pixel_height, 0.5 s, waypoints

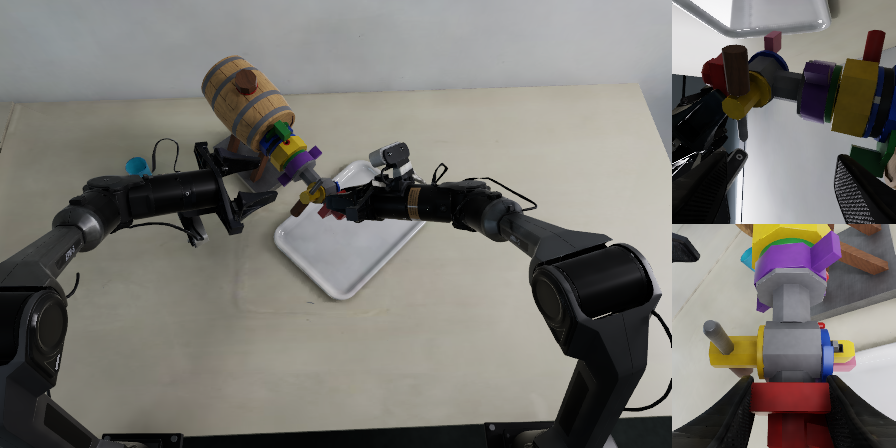R 6 722 404, -85 44 30, 52 59 62, 42. L -123 664 402, 83 40 40, -43 1 90, 65. Camera 857, 0 90 44, 100 0 0

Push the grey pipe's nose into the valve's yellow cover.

R342196133484497517486 L260181193500500500501
